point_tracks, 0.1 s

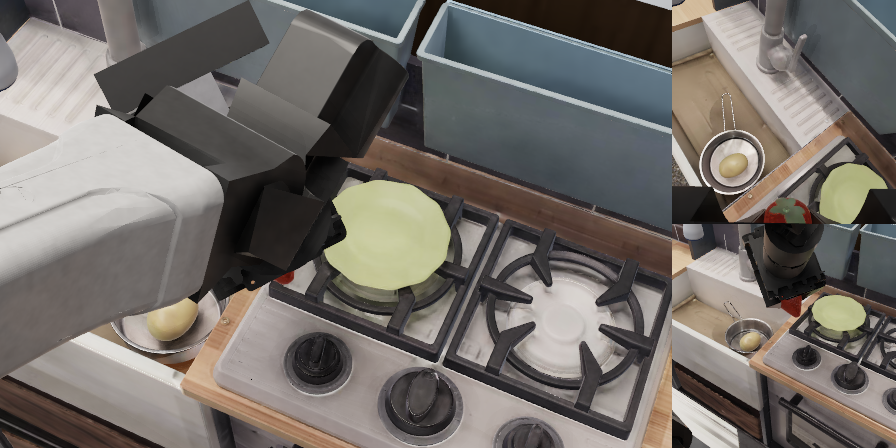R -47 14 656, -19 -11 98, 88 -46 12, 35. Camera 631, 0 -58 -81
0: (290.9, 273.3, 0.539)
1: (228.4, 264.1, 0.653)
2: (301.5, 226.5, 0.659)

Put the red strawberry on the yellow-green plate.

0: (344.8, 213.1, 0.530)
1: (300.2, 195.5, 0.649)
2: (373.0, 176.5, 0.649)
